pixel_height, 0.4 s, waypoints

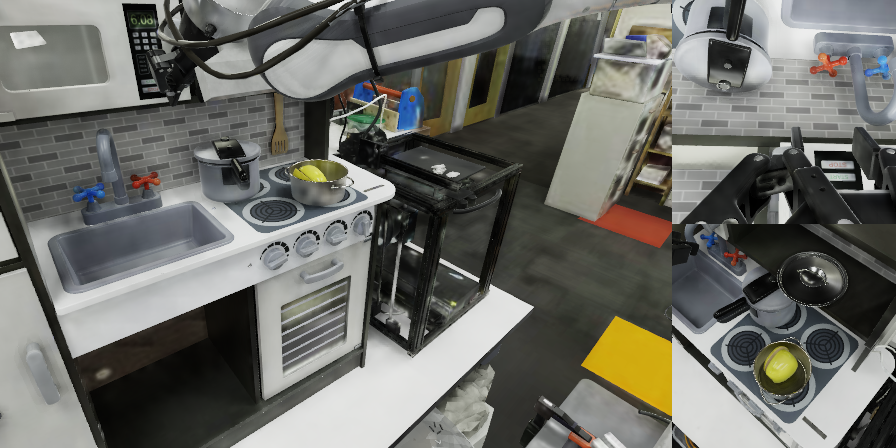R -217 147 634, -49 70 52, -73 0 -68, 42. Camera 377, 2 49 87, 100 -4 0

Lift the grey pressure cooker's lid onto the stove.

R233141152498530497499
